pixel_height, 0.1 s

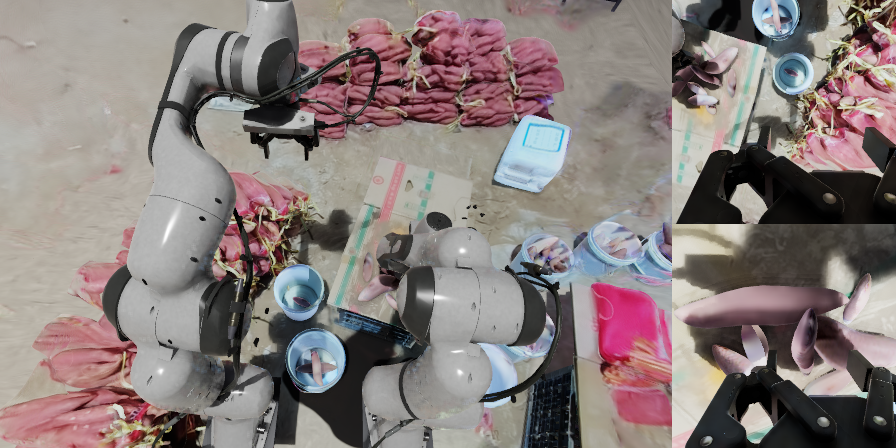R 268 1112 526, -5 100 7, -75 1 -67, 74. L -102 629 584, 0 100 -8, -100 0 4, 89. Camera 1547, 2 84 54, 100 -2 0

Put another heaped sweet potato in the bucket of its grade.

R404273403493501496501 L287158918500500500500
